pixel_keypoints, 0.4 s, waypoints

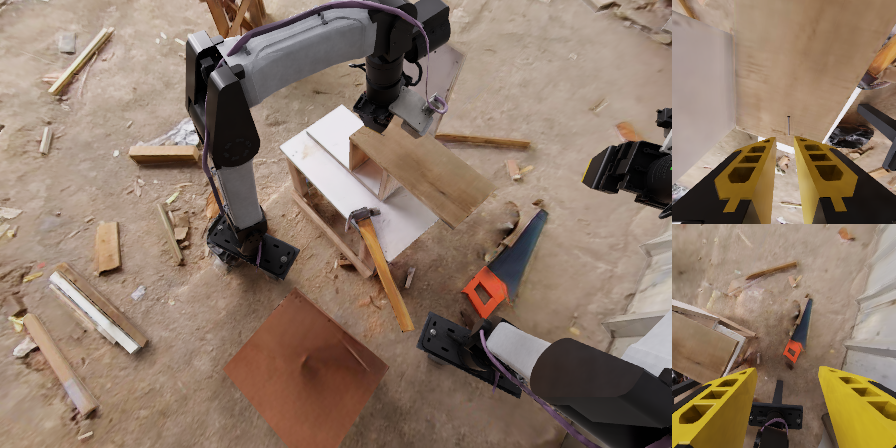R 416 -58 454, 18 -5 98, 93 33 -15, 62. L 92 -210 629, 12 24 96, -52 84 -14, 17. Camera 692, -3 -39 -92

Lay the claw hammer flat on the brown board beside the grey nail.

R817450536712442516764446541 L513250463515329472523300471
